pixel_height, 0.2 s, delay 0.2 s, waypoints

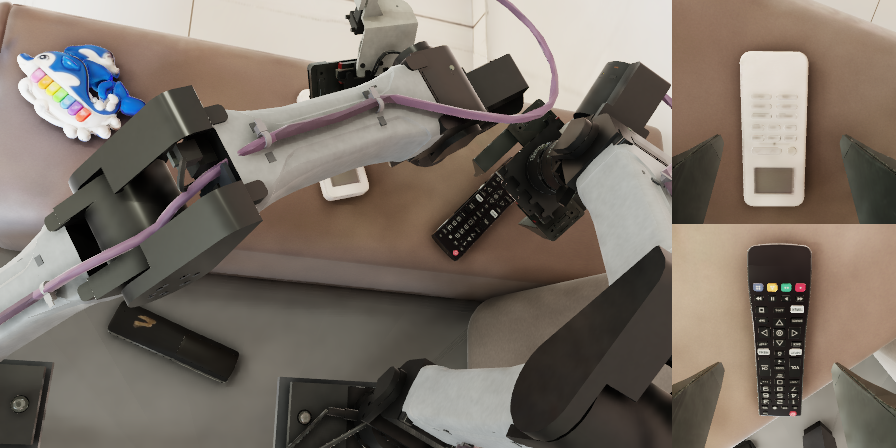R 404 637 250, 29 91 30, 71 1 -71, 81. L 197 635 323, -17 76 62, 96 -2 28, 87. Camera 868, 26 92 28, 96 -27 0

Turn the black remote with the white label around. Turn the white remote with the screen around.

R497200212498500502499 L340130210497501503500
